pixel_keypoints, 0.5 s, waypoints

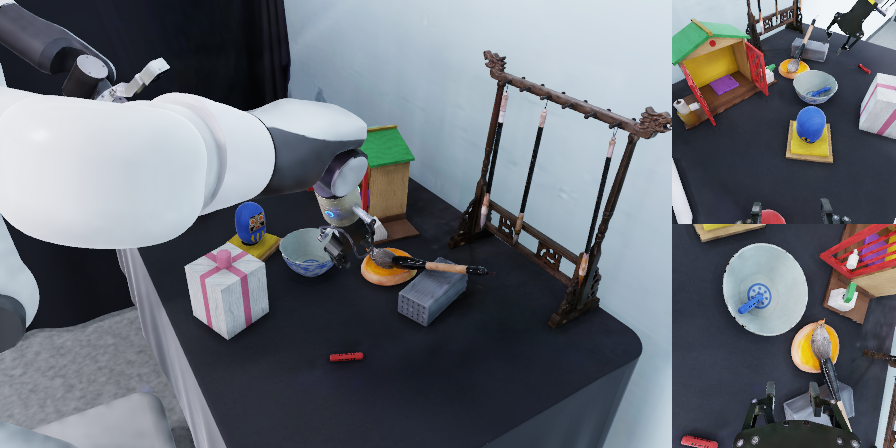R 30 43 883, 16 47 87, 71 -67 23, 39. L -301 -103 1094, 72 67 16, -31 52 -80, 68. Camera 621, 0 -84 -54

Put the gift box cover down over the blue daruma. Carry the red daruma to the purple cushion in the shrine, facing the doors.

R467493445457553462493523458 L284356546317429541342400543
